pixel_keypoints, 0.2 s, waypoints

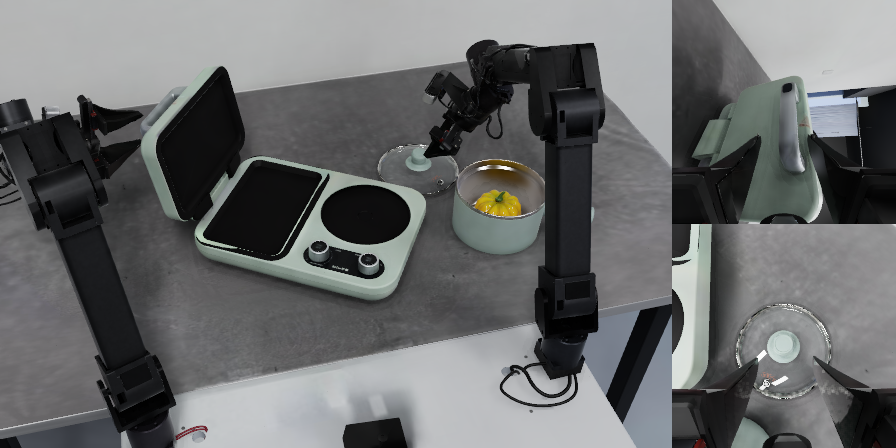R 187 -149 1465, -49 47 73, 43 -61 67, 60. L -329 -153 1270, 78 -35 51, 14 -71 -69, 52. Camera 963, 0 -73 -68

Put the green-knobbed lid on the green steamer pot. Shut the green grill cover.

R626342518581410519593381514 L249385511316324510317380512
